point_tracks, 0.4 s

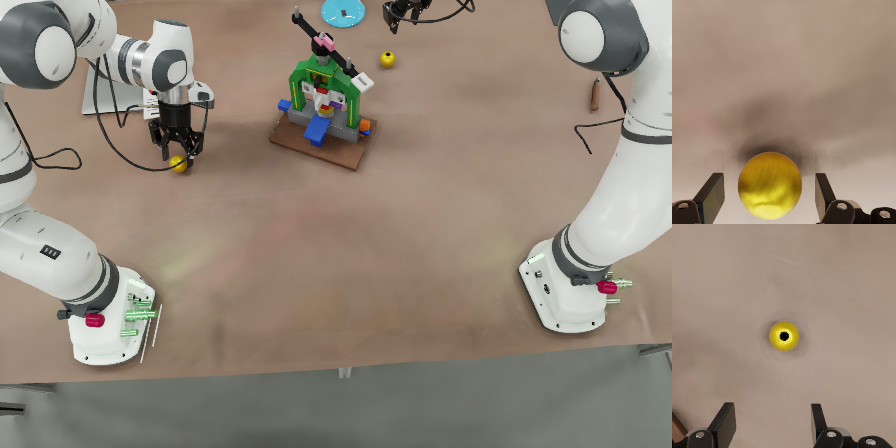R 174 -512 1167, -2 29 96, 86 -48 17, 58. L -419 -168 1208, -15 79 60, 95 28 -12, 66. Camera 1057, -1 -41 -91
0: (412.4, -12.7, 1.052)
1: (391.2, 30.5, 1.160)
2: (416.4, 18.1, 1.173)
10: (175.5, 118.8, 1.137)
11: (193.0, 164.9, 1.203)
12: (163.4, 156.4, 1.213)

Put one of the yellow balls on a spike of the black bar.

0: (412.3, -12.7, 1.052)
1: (391.3, 30.5, 1.160)
2: (416.2, 18.2, 1.173)
10: (176.1, 122.3, 1.142)
11: (187.0, 166.0, 1.211)
12: (171.1, 161.4, 1.217)
